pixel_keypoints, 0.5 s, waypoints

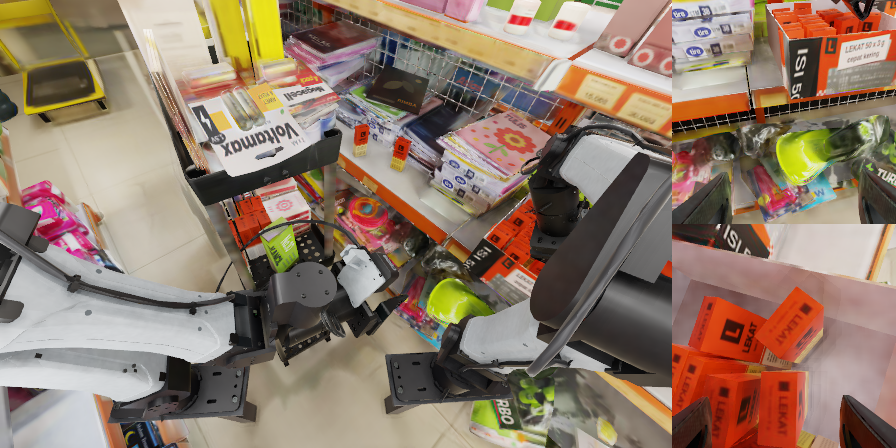R 422 53 507, 56 61 56, -50 79 -37, 62. L 87 97 458, 84 -19 51, 49 70 -53, 65. Camera 546, 3 -62 -78

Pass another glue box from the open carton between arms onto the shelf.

R718482515729524503719564521 L491624501568621498537555503
